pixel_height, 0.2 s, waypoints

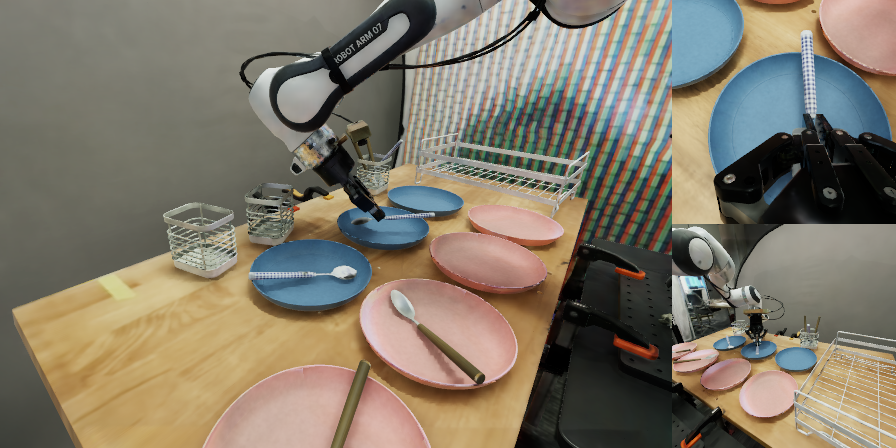R 99 268 645, 70 72 -2, 1 -3 -100, 6. Camera 319, 1 42 91, 100 -3 0

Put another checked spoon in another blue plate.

R376216040504499500494
